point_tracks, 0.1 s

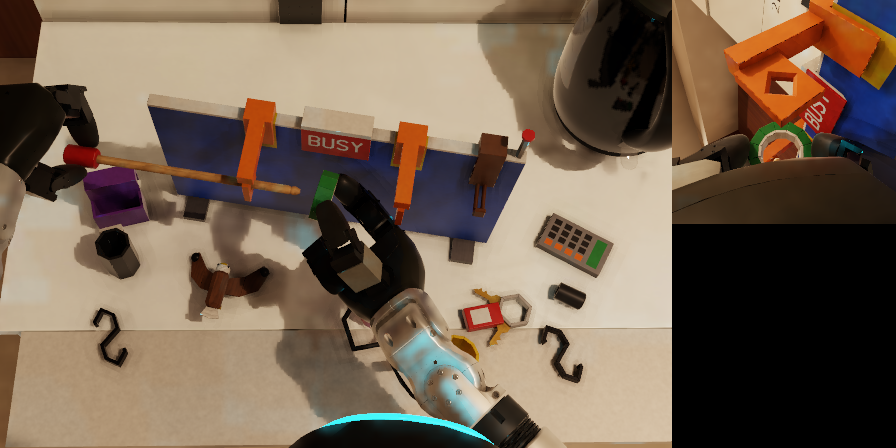R -2 -26 773, -47 -81 -34, 15 -45 88, 44, tips -31 56 128, -29 108 123, -56 44 54. L -235 -63 780, 26 21 94, 16 -97 17, 17, tips 6 74 129, 2 96 132, 43 41 59. Camera 871, 2 -40 -92
0: (393.1, 298.1, 0.814)
1: (328.6, 210.7, 0.745)
2: (339.0, 180.8, 0.801)
3: (-0.031, 0.056, 0.128)
4: (-0.029, 0.108, 0.123)
5: (-0.056, 0.044, 0.054)
10: (-3.2, 112.7, 0.667)
11: (84.6, 136.6, 0.783)
12: (76.0, 174.8, 0.777)
13: (0.006, 0.074, 0.129)
14: (0.002, 0.096, 0.132)
15: (0.043, 0.041, 0.059)

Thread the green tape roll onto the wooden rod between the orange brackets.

0: (394.1, 297.0, 0.814)
1: (330.7, 206.4, 0.750)
2: (338.9, 182.6, 0.795)
4: (-0.029, 0.109, 0.124)
10: (20.9, 115.9, 0.666)
11: (103.6, 147.9, 0.781)
12: (99.0, 168.8, 0.777)
14: (0.002, 0.097, 0.132)
